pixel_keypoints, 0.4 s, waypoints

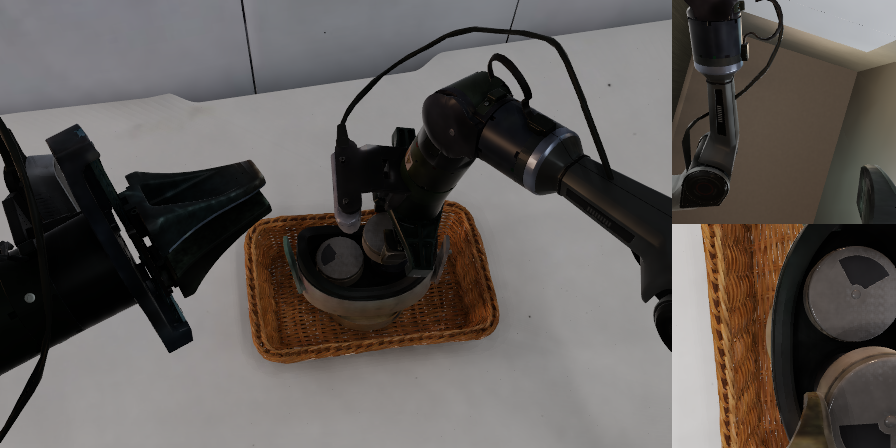R 58 7 843, -24 46 86, -6 -89 46, 56. L -58 -18 451, 86 -46 21, -20 -69 -69, 14. Camera 926, 0 -47 -89

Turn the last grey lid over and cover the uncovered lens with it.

R589429504555534514552491492 L214599500396428504411482497
